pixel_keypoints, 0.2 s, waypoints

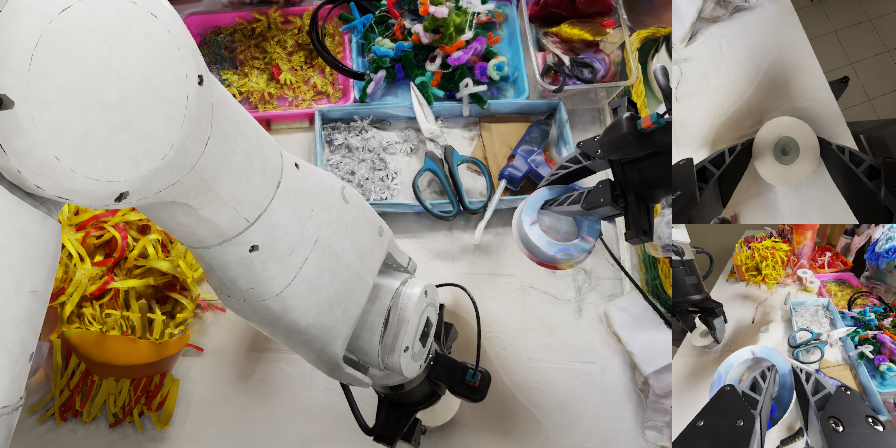R 228 -29 734, -67 25 70, 5 -93 38, 17. L 100 184 761, 32 47 82, -38 86 -34, 68. Camera 812, 0 -37 -93

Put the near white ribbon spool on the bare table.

R830405498717471503716445494 L567704500582803503605708496
